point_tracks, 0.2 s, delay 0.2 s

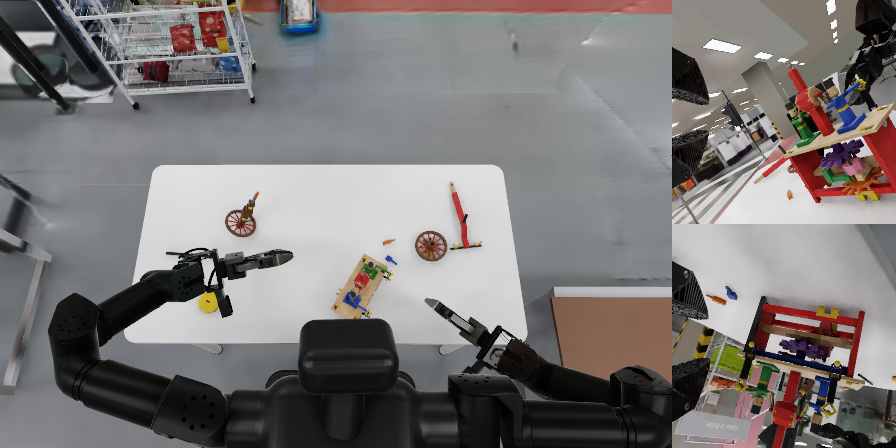R 257 213 1226, -71 -48 52, -40 -34 -85, 35. L -125 82 1183, 97 -18 15, -18 -14 97, 24. Camera 1346, -1 -37 -93
0: (467.2, 327.6, 1.164)
1: (431.7, 303.4, 1.250)
2: (427.3, 299.5, 1.203)
10: (243.6, 263.7, 1.165)
11: (288.4, 253.1, 1.205)
12: (289.6, 256.5, 1.162)

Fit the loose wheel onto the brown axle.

0: (473.5, 316.9, 1.173)
1: (437.2, 295.9, 1.262)
2: (435.9, 286.9, 1.218)
10: (235.1, 269.9, 1.155)
11: (278.1, 255.8, 1.209)
12: (280.3, 254.7, 1.166)
